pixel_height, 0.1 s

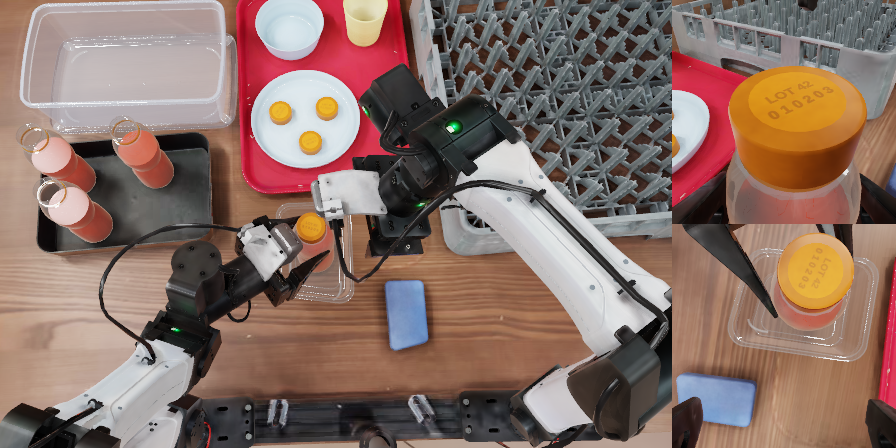R 41 693 221, -37 92 -9, -17 3 98, 79. L -38 767 220, 77 27 57, 60 0 -80, 59. Camera 890, 0 95 30, 100 0 0

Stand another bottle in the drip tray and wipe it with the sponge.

R382240188494542491501 L304251095490498505489
